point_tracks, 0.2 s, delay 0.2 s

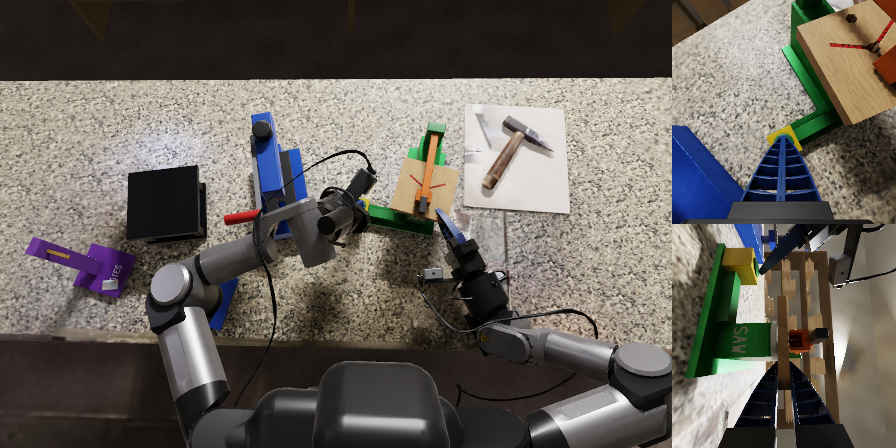R 238 -22 1013, -43 -86 27, -4 -28 -96, 14. L 55 -48 1063, 39 -22 89, 79 58 -20, 0. Camera 1083, -4 -28 -96
0: (467.3, 261.0, 0.981)
1: (439.2, 216.6, 1.030)
2: (441.9, 212.1, 0.997)
10: (340.0, 214.1, 0.956)
11: (362.5, 206.5, 1.061)
12: (355.8, 201.7, 1.065)

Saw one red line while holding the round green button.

0: (468.0, 258.5, 0.983)
1: (440.5, 213.4, 1.025)
2: (442.1, 210.7, 1.005)
10: (339.7, 215.2, 0.959)
11: (362.0, 208.2, 1.065)
12: (355.3, 203.4, 1.069)
